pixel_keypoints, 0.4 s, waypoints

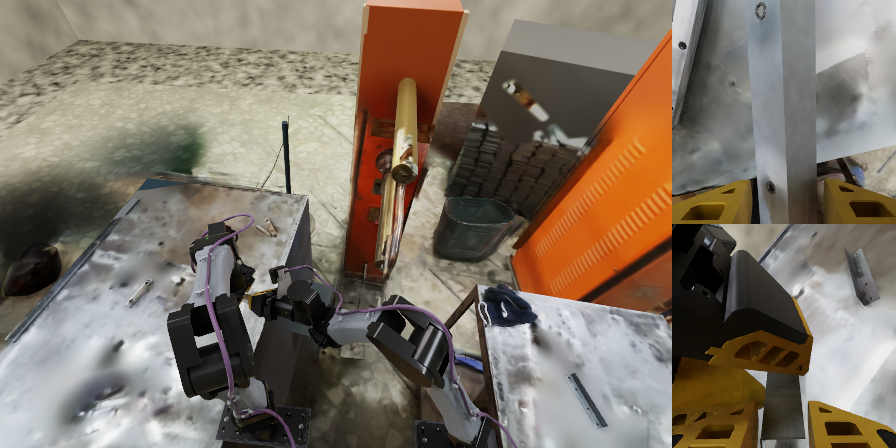R -217 197 812, -91 -15 40, 41 -5 91, 19. L -258 193 821, -4 59 81, 39 -74 55, 27. Camera 852, 2 -65 -76

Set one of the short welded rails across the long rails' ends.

R457627500417611511422607490 L392570476409586485396617472
